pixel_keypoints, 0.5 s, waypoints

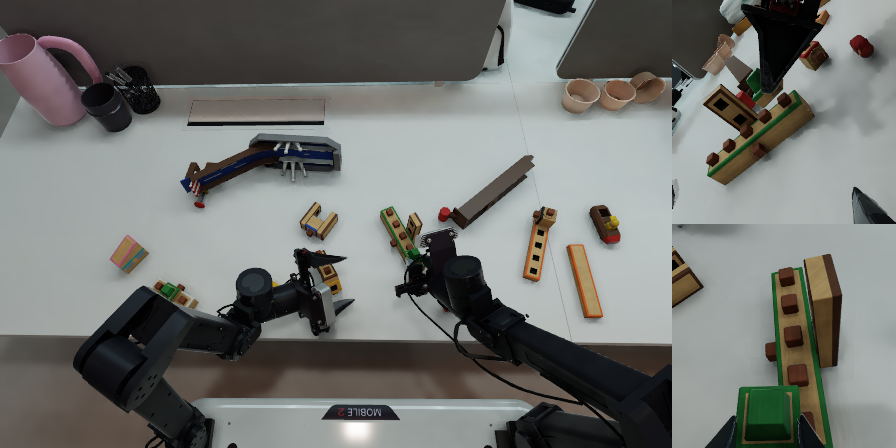R 163 74 843, -36 -37 86, 93 -23 29, 31. L 15 111 816, 92 -24 31, 17 96 24, 88. Camera 865, -4 -46 -89

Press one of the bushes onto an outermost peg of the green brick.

R618605512581555512589550498 L451612500513623499505547497
